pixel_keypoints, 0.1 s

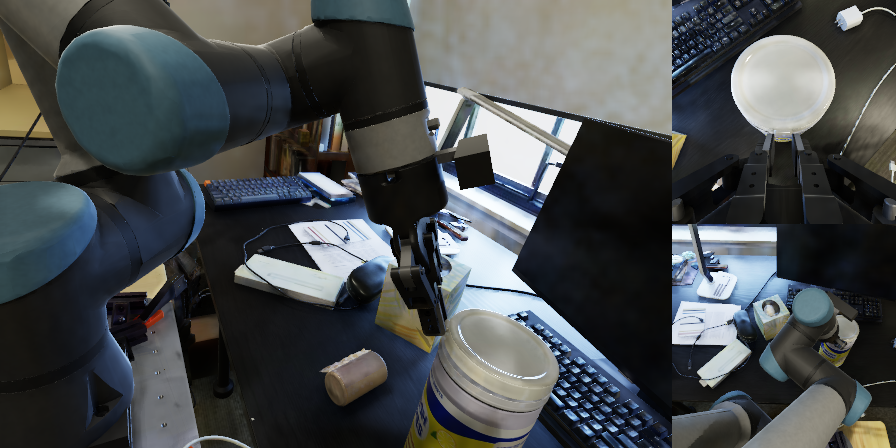R 97 87 381, 28 92 26, -33 35 -88, 16. Camera 448, 14 -90 -41

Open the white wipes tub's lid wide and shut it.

R566468508595626486593642524
